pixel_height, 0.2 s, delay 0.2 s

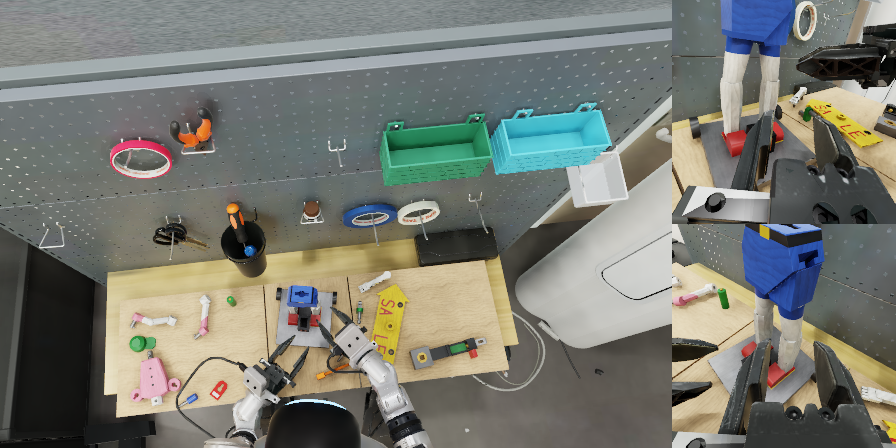R -11 1096 209, -64 25 73, 74 -4 67, 35. L -70 1132 156, 61 -9 79, 79 1 -61, 34. Camera 1257, 1 93 36, 100 -1 0

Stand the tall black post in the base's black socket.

R364326142485470455501 L299345126500500500501
